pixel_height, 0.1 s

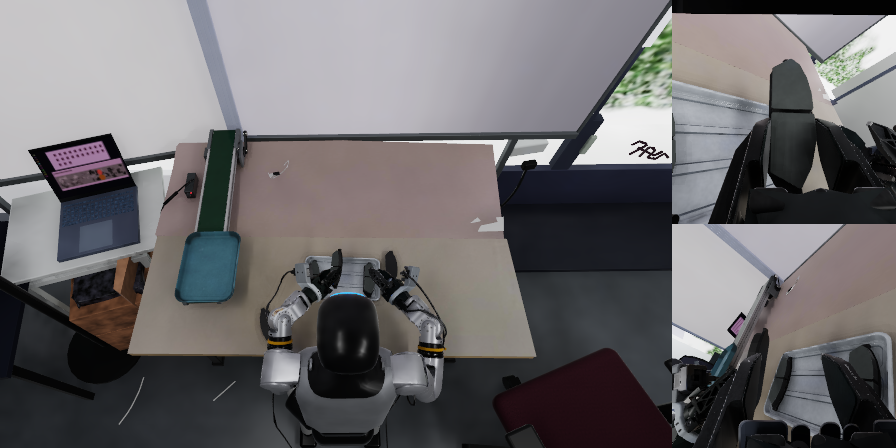R 108 1063 501, -58 12 81, 57 77 29, 48. L -13 1079 509, 60 22 76, 64 -70 -30, 34. Camera 1189, 0 85 53, 100 1 0

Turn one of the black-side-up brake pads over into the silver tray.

R382273112492508477499 L331271104496494521488
